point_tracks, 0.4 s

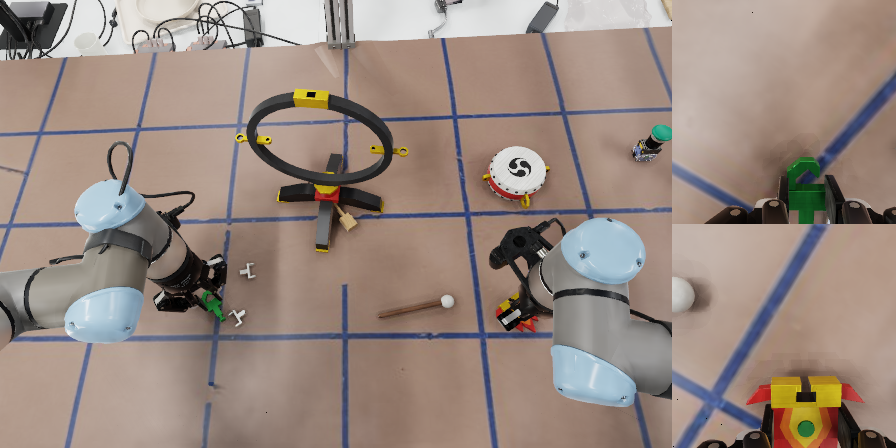R 322 153 756, 7 40 91, 84 -51 16, 44. L -235 140 801, 17 52 83, 81 -56 19, 28. Camera 806, -7 -40 -92
0: (544.7, 294.3, 0.646)
1: (504.9, 321.4, 0.751)
2: (533.3, 301.5, 0.761)
10: (179.3, 271.6, 0.701)
11: (220.8, 291.9, 0.805)
12: (198.5, 307.1, 0.796)

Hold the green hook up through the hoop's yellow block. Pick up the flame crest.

0: (546.2, 293.4, 0.644)
1: (514.9, 314.2, 0.752)
2: (525.6, 306.7, 0.756)
10: (178.7, 270.2, 0.698)
11: (214.0, 294.9, 0.801)
12: (204.7, 301.2, 0.797)
